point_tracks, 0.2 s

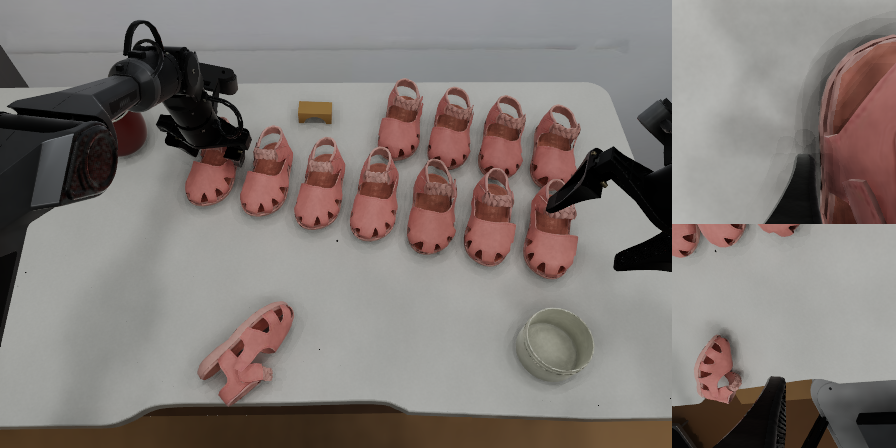R 273 7 563, -47 38 80, 78 61 18, 97. L -194 -116 864, 7 34 94, 96 23 -16, 73. Camera 712, 0 -52 -86
0: (709.0, 181.1, 0.468)
1: (554.0, 197.0, 0.553)
2: (629.5, 262.9, 0.573)
10: (193.5, 113.9, 0.752)
11: (244.0, 159.1, 0.857)
12: (191.3, 147.3, 0.872)

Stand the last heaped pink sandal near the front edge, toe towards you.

0: (709.0, 181.0, 0.467)
1: (553.7, 196.5, 0.553)
2: (629.6, 263.0, 0.574)
10: (192.8, 112.2, 0.751)
11: (243.9, 157.1, 0.856)
12: (190.9, 145.7, 0.871)
